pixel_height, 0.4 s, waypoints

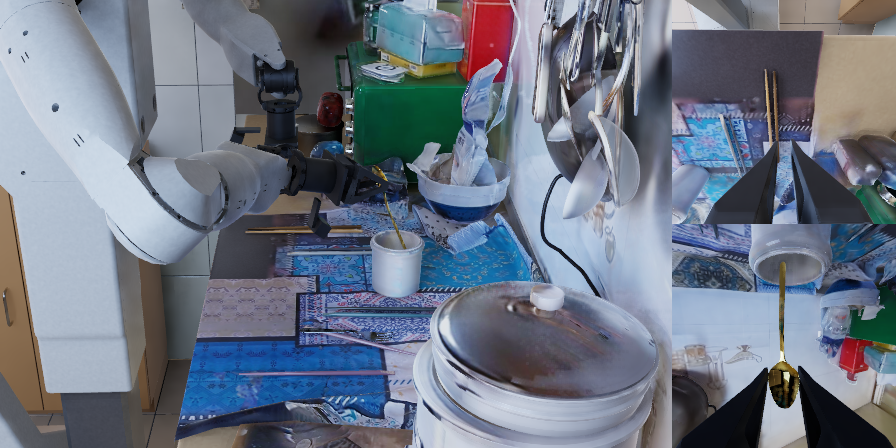R 71 593 1461, 91 25 33, -35 1 94, 35. L -108 696 1748, 1 100 0, -3 0 100, 15. Camera 809, 0 42 91, 100 0 0

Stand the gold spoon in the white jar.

R369214156504499488465 L283177112500500500499
